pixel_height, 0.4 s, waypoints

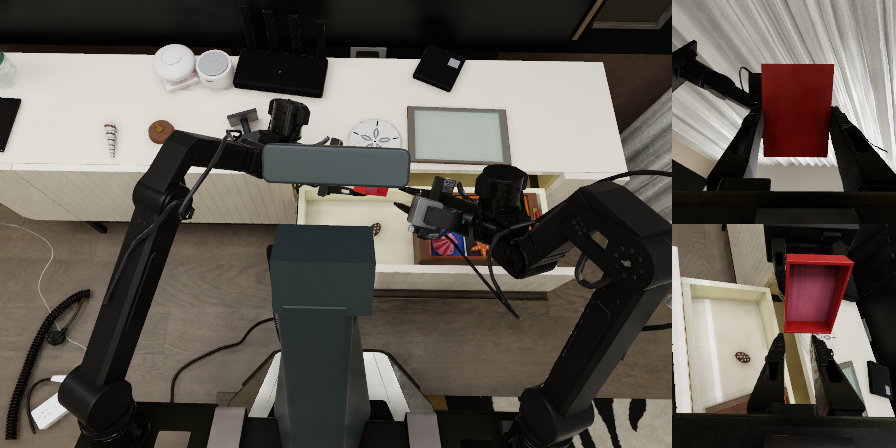R 119 764 343, -76 42 50, 25 -51 82, 24. L 63 768 381, 96 0 -28, 25 -49 84, 54. Camera 1069, 1 93 36, 100 -1 0

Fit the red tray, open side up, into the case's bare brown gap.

R383197279501499503499 L369178301500500500496
